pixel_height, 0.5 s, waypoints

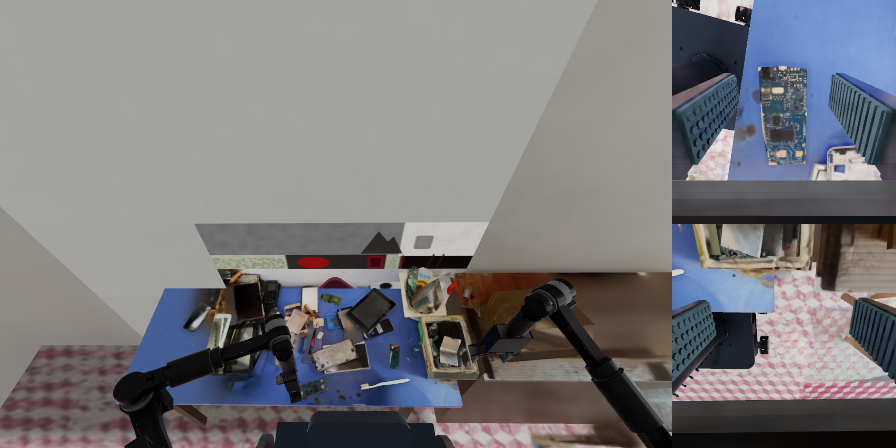R 461 1023 371, -2 100 0, 100 2 1, 84. L -166 1213 348, 0 100 0, -23 0 97, 61. Camera 1278, -1 72 69, 100 2 0

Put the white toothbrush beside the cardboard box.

R487360255500500500500 L295386078500500500502
